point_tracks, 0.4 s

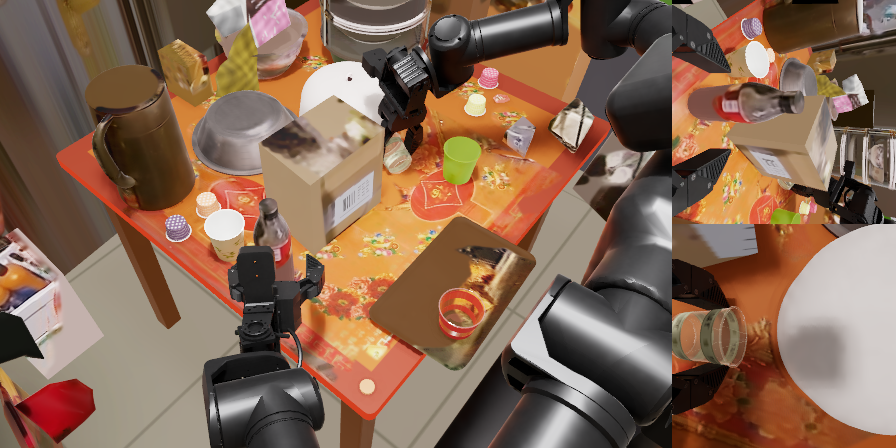R 124 -146 1279, -6 55 83, 89 -35 29, 65. L -96 61 969, -4 -39 92, 100 -4 2, 92. Camera 921, 0 -63 -78
0: (400.6, 119.3, 1.179)
1: (375.6, 163.9, 1.267)
2: (409.0, 151.4, 1.292)
10: (274.0, 297.5, 0.859)
11: (312.3, 259.7, 0.970)
12: (244.6, 262.3, 0.968)

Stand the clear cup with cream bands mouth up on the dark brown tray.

0: (400.5, 119.4, 1.179)
1: (376.2, 163.8, 1.267)
2: (408.6, 151.6, 1.291)
10: (269.2, 293.3, 0.857)
11: (306.1, 257.2, 0.972)
12: (238.0, 261.5, 0.966)
